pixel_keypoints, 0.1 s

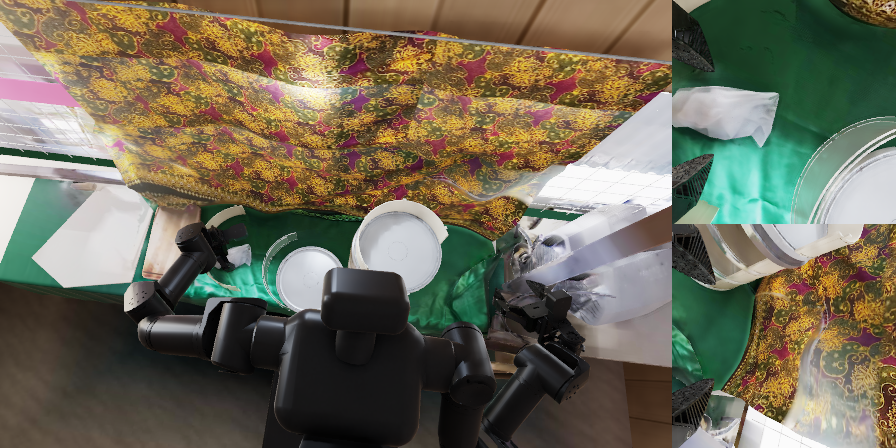R 498 167 1160, -22 -54 81, 97 -20 13, 95. L -392 118 1494, 12 29 95, 33 89 -31, 86. Camera 1500, 2 -34 -94

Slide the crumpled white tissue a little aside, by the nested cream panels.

L385539523401567523396533520
